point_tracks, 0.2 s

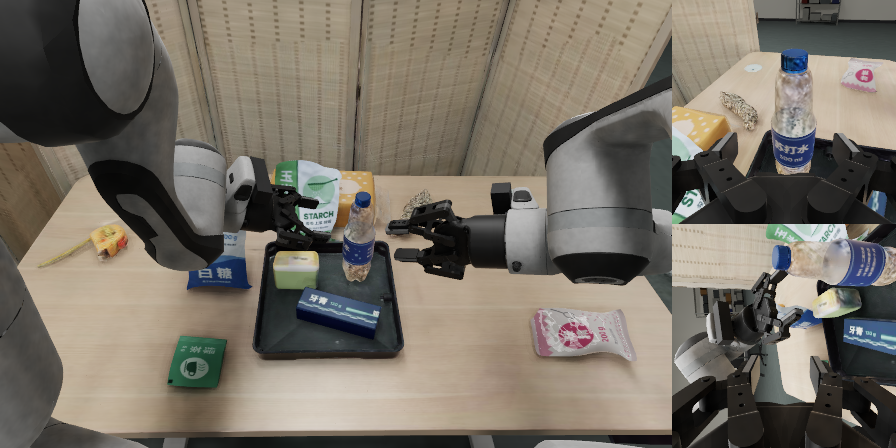R 101 27 649, -87 2 48, 32 77 55, 46. L -30 -7 792, 87 13 48, 27 69 -67, 85. Camera 722, 3 -72 -69
0: (482.1, 241.6, 0.591)
1: (396.0, 225.2, 0.631)
2: (406.0, 257.1, 0.667)
10: (259.5, 211.0, 0.734)
11: (327.2, 240.3, 0.757)
12: (313.7, 202.0, 0.827)

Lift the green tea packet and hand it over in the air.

0: (482.0, 241.6, 0.591)
1: (395.8, 225.2, 0.631)
2: (406.0, 257.2, 0.667)
10: (256.6, 212.1, 0.722)
11: (325.5, 242.6, 0.742)
12: (312.3, 204.4, 0.815)
